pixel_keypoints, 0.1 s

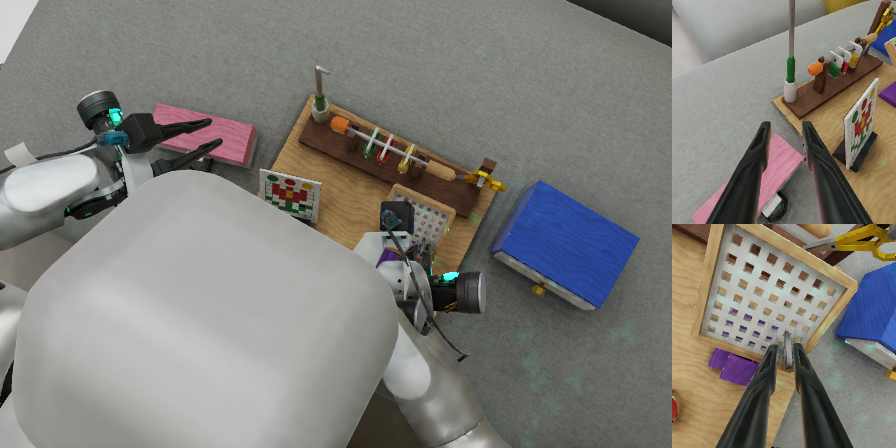R 93 29 921, 27 -40 87, 95 -1 -30, 11. L -140 -94 893, 83 -38 41, 47 87 -14, 23. Camera 1007, 0 -16 -99

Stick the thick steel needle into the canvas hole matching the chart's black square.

R561618500572539499596539501 L265428500380396500360340501
